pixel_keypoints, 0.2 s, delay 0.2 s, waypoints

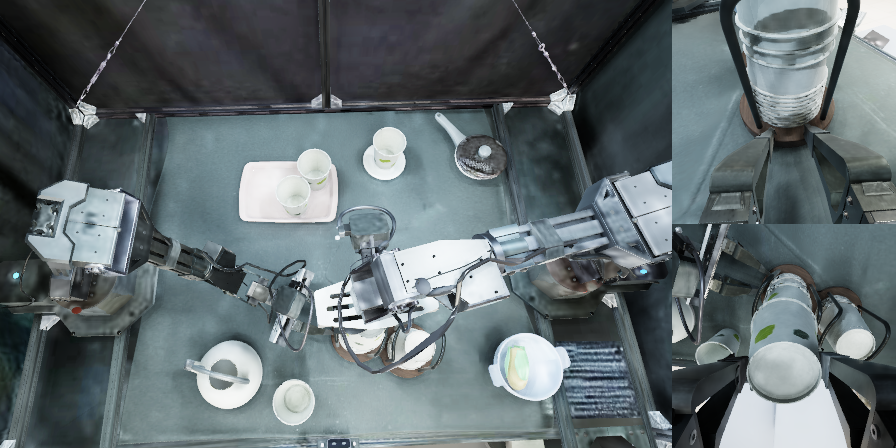R 46 138 574, -4 36 93, 99 -9 8, 49. L -7 200 794, 87 44 22, -37 88 -31, 25. Camera 838, 1 -34 -94

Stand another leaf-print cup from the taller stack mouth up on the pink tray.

R599552517517589441551594496 L434599455484655458495619462
